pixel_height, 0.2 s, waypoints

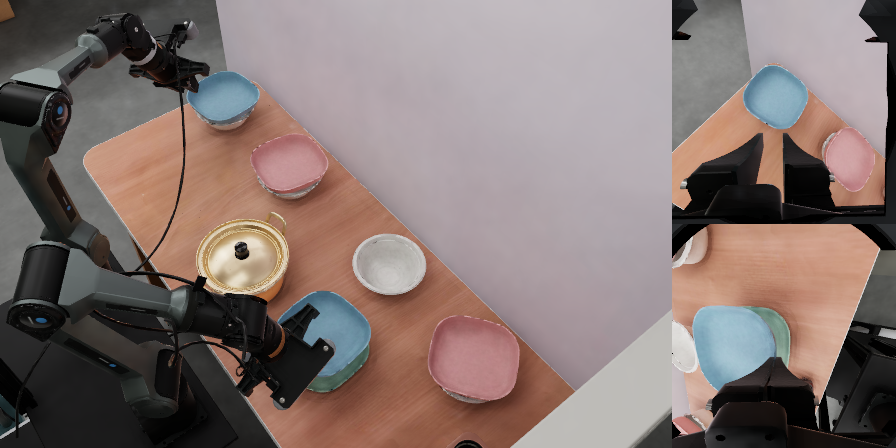R -75 1003 491, 23 95 22, -65 32 -69, 2. L -305 912 1054, 30 88 37, 94 -22 -24, 25. Camera 1086, 0 79 61, 100 0 0

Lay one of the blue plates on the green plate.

R292362078501501500498 L185083153489492496499
